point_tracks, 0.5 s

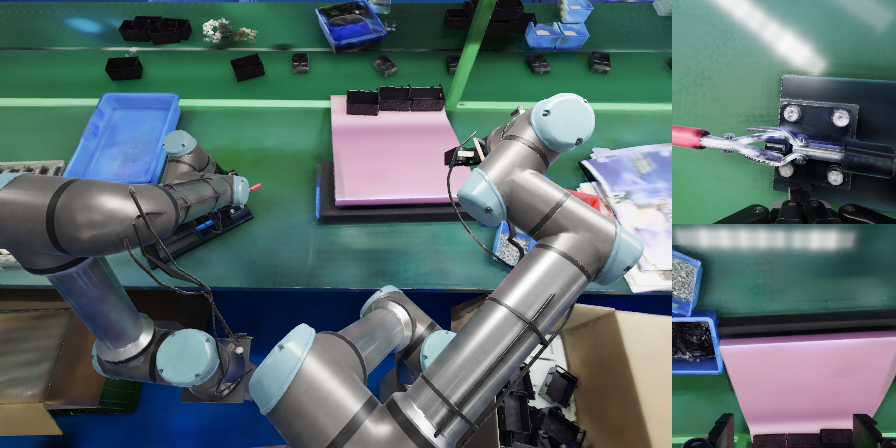R 295 -131 777, -2 1 100, -100 -2 -2, 87. L -353 -99 1195, 17 35 92, -77 63 -10, 0. Camera 1039, 0 -49 -87
0: (497.1, 152.3, 0.657)
1: (495.4, 164.3, 0.778)
2: (446.7, 163.3, 0.776)
10: (213.7, 177.6, 1.084)
11: (228.6, 196.3, 1.194)
12: (233.4, 192.5, 1.196)

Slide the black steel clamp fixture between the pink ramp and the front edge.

10: (208.1, 173.3, 1.099)
11: (223.4, 192.2, 1.209)
12: (228.2, 188.5, 1.211)
